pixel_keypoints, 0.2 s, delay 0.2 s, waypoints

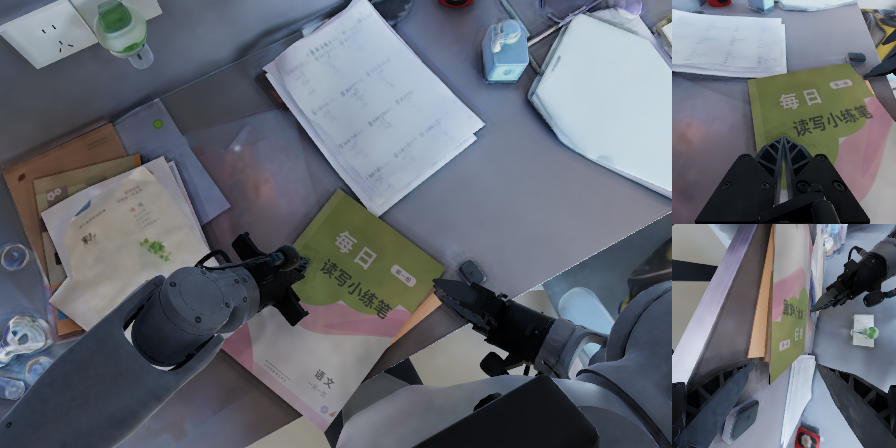R 158 99 790, -77 -39 51, -34 -42 -84, 72. L -50 60 810, 48 -19 85, 62 77 -18, 0. Camera 837, 0 -22 -97

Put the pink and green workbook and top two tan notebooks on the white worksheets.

R673652504602605501590577506 L419600513473574511463555512
